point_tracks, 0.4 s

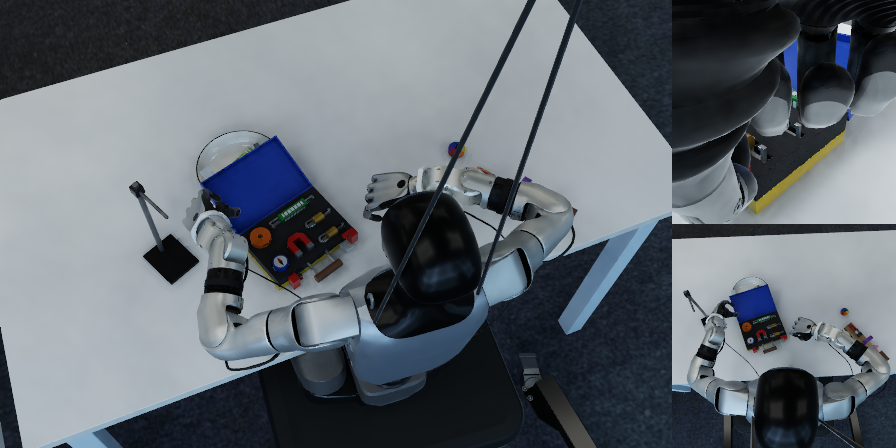R 84 -6 1418, -14 81 57, -98 -19 3, 0, tips -42 85 123, -38 98 122, -32 75 77, -47 78 73, -57 80 60. L -206 -32 1425, 57 -16 81, -77 -47 44, 43, tips 11 69 134, 9 126 131, 14 82 77, 29 84 75, 42 84 66. Camera 1305, 0 -51 -86
0: (392.1, 166.6, 1.349)
1: (385.9, 222.0, 1.417)
2: (375.5, 220.0, 1.418)
3: (-0.042, 0.085, 0.123)
4: (-0.038, 0.098, 0.122)
5: (-0.032, 0.075, 0.077)
6: (-0.047, 0.078, 0.073)
7: (-0.057, 0.080, 0.060)
10: (180.5, 216.8, 1.328)
11: (215.4, 199.7, 1.439)
12: (238.7, 214.8, 1.411)
13: (0.011, 0.069, 0.134)
14: (0.009, 0.126, 0.131)
15: (0.014, 0.082, 0.077)
16: (0.029, 0.084, 0.075)
17: (0.042, 0.084, 0.066)

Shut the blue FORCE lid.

0: (393.4, 165.3, 1.350)
1: (386.8, 220.5, 1.419)
2: (376.4, 218.3, 1.419)
10: (170.6, 231.3, 1.343)
11: (202.7, 204.1, 1.448)
12: (227.1, 211.0, 1.419)
